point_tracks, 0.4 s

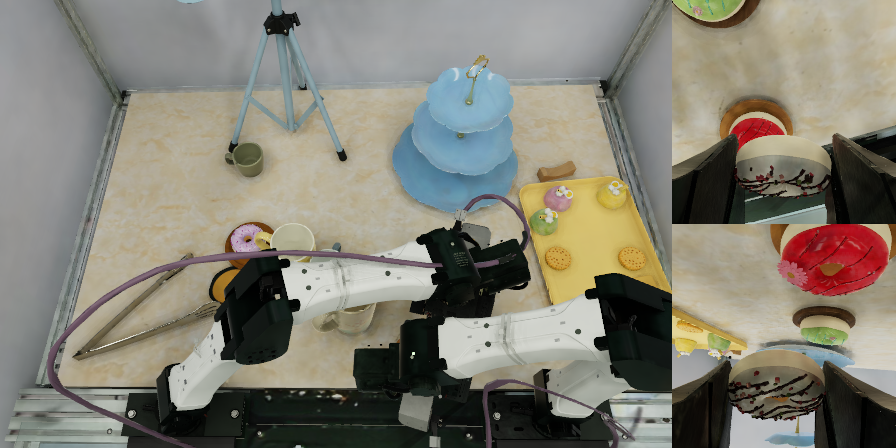R 179 181 902, 26 10 96, -94 -20 27, 66. L 189 149 911, 20 19 96, 95 22 -24, 70. Camera 979, -4 -49 -87
0: (438.4, 341.0, 0.787)
1: (470.3, 339.7, 0.890)
2: (418.5, 326.4, 0.914)
10: (448.9, 310.5, 0.796)
11: (476.3, 320.0, 0.900)
12: (422.7, 306.2, 0.922)

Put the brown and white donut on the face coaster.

0: (438.6, 341.0, 0.787)
1: (469.6, 339.5, 0.891)
2: (419.5, 326.6, 0.913)
10: (448.3, 310.3, 0.797)
11: (475.0, 320.4, 0.902)
12: (422.4, 307.2, 0.923)
